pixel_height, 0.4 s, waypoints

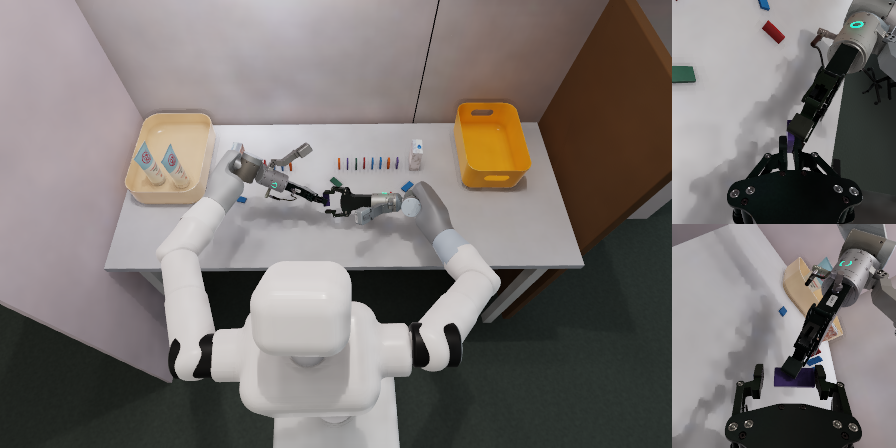R -29 1088 709, -97 19 14, -6 -78 62, 55. L -51 1089 717, 83 54 -8, 32 -60 -73, 6. Camera 1184, -1 87 50, 100 1 0

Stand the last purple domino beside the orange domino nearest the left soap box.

R335202111496504500503 L318196079505490503494
